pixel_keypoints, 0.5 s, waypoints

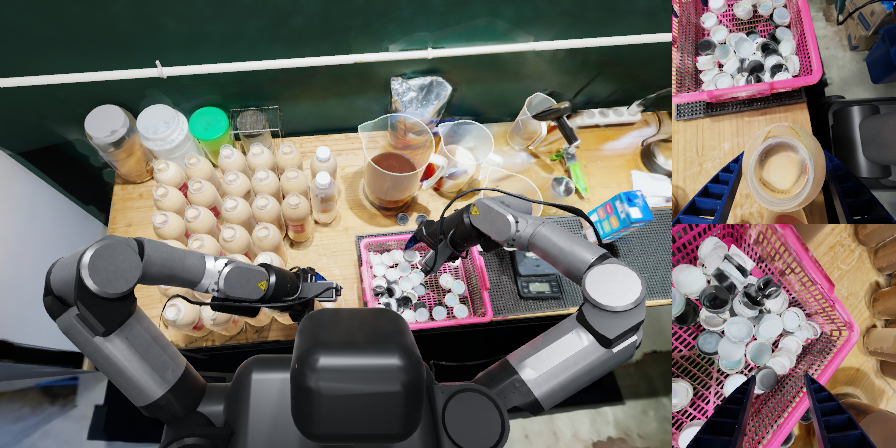R 208 76 1056, -45 37 81, -73 -68 -9, 46. L -22 190 978, 60 32 73, -2 92 -38, 70. Camera 1144, 0 -38 -92

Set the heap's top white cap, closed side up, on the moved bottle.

R623573540583603510577562523 L457603500491632508491602492
